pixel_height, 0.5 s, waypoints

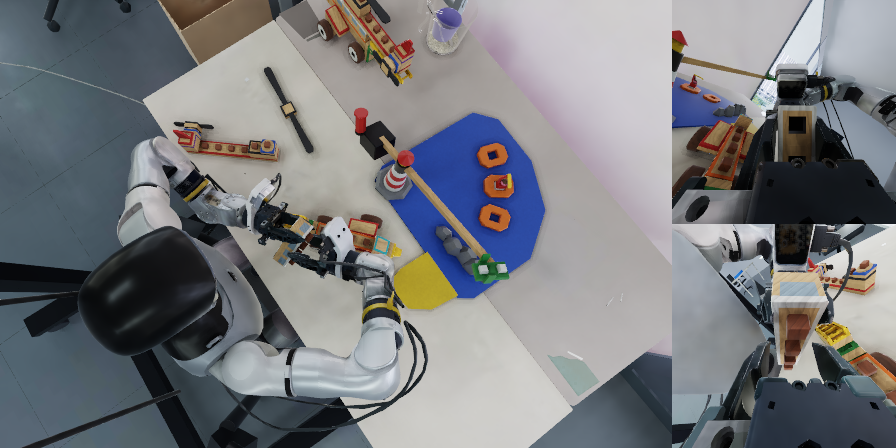R -75 759 96, -89 33 33, 46 54 70, 47. L -63 717 120, 89 -31 -32, -44 -55 -71, 31. Camera 900, 0 98 19, 100 0 0

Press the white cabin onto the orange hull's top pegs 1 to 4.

R292245136500500501499 L304232183500500500469
